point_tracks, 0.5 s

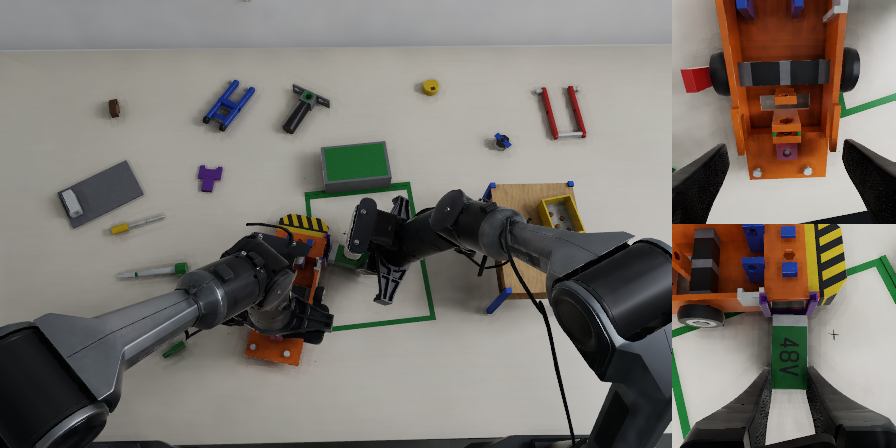R 47 54 881, -49 26 83, 21 -89 40, 29. L -85 143 810, -1 41 91, 98 20 -8, 96. Camera 850, 0 -41 -91
0: (412.6, 240.5, 0.781)
1: (363.0, 273.4, 0.871)
2: (368.9, 244.4, 0.891)
10: (268.1, 299.2, 0.701)
11: (316.0, 332.3, 0.806)
12: (237.8, 315.3, 0.815)

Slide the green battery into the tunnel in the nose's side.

0: (412.7, 240.7, 0.781)
1: (364.9, 264.8, 0.877)
2: (367.3, 253.0, 0.885)
10: (271.4, 302.8, 0.718)
11: (317.8, 334.6, 0.823)
12: (241.4, 317.9, 0.832)
